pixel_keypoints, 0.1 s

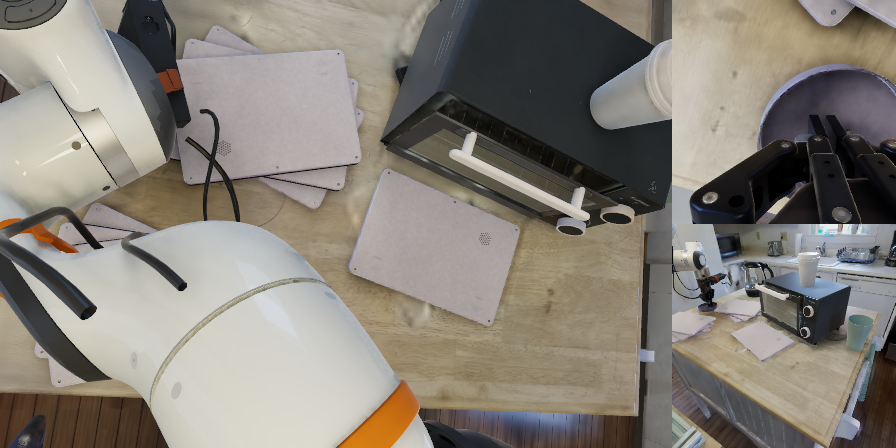R -310 -124 668, -27 11 96, 28 96 -3, 8. Camera 735, 26 -8 -96

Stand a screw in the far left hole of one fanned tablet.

R252315507268339506275374507
